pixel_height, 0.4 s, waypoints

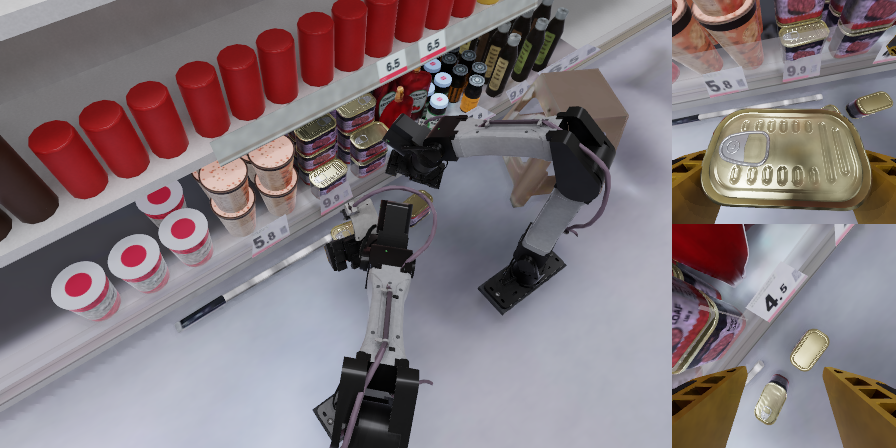R 183 873 676, -4 89 45, 96 16 -23, 74. L 40 830 463, -31 73 61, 91 4 42, 93. Camera 1060, 0 86 52, 100 0 0

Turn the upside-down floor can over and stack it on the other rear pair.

R418185151477522498499 L353209265510490502476
